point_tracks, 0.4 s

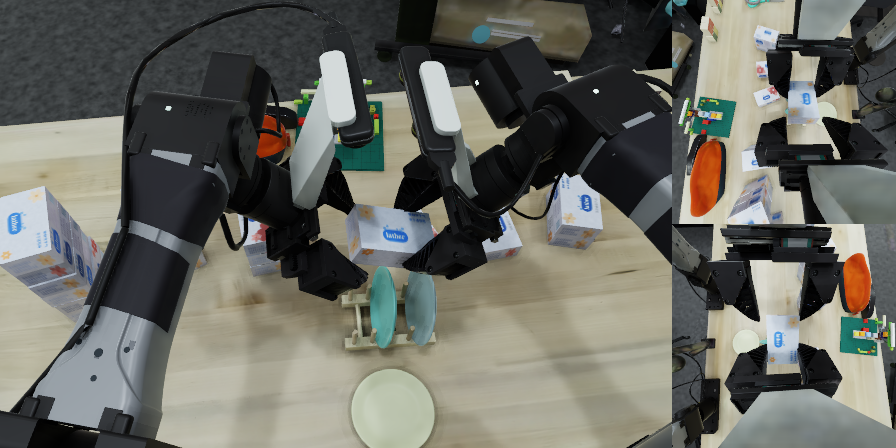R 78 14 622, -64 45 62, -13 -86 50, 57. L 22 14 600, 67 32 67, 12 84 -52, 80. Camera 768, 0 -49 -87
0: (485.9, 185.2, 0.548)
1: (409.1, 265.5, 0.603)
2: (396.6, 208.7, 0.641)
10: (276.7, 198.7, 0.520)
11: (361.9, 275.4, 0.574)
12: (349.4, 199.8, 0.626)

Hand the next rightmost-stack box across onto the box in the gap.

0: (517.8, 190.8, 0.571)
1: (436.9, 251.3, 0.643)
2: (437.1, 207.7, 0.674)
10: (226.0, 225.7, 0.518)
11: (327.5, 269.4, 0.588)
12: (289.6, 201.8, 0.634)
